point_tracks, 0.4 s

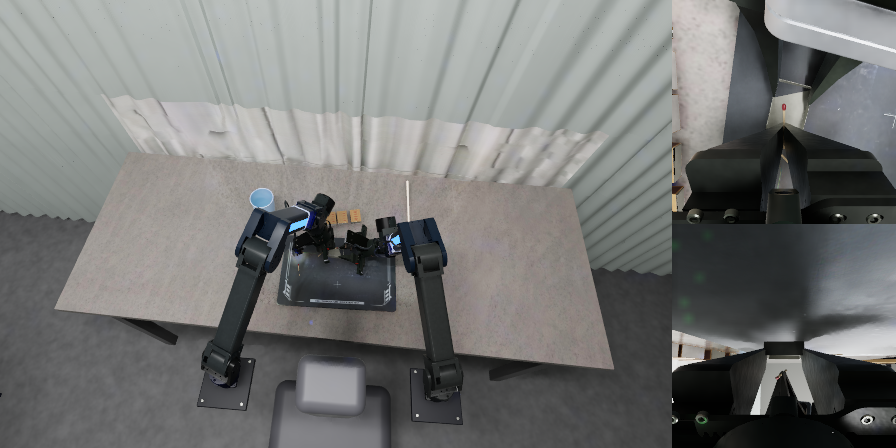R 22 96 1251, -83 16 53, -13 87 -48, 31. L -15 78 1232, 29 46 84, 11 86 -50, 1. Camera 1161, 0 -48 -88
0: (374.3, 247.8, 1.188)
1: (343.6, 245.6, 1.263)
2: (341.7, 259.5, 1.239)
10: (319.5, 231.5, 1.131)
11: (331.8, 250.3, 1.227)
12: (331.1, 244.7, 1.237)

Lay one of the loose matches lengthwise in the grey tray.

0: (374.3, 247.8, 1.187)
1: (343.4, 247.0, 1.261)
2: (341.9, 258.0, 1.241)
10: (322.0, 233.7, 1.134)
11: (336.0, 253.3, 1.225)
12: (336.7, 247.9, 1.234)
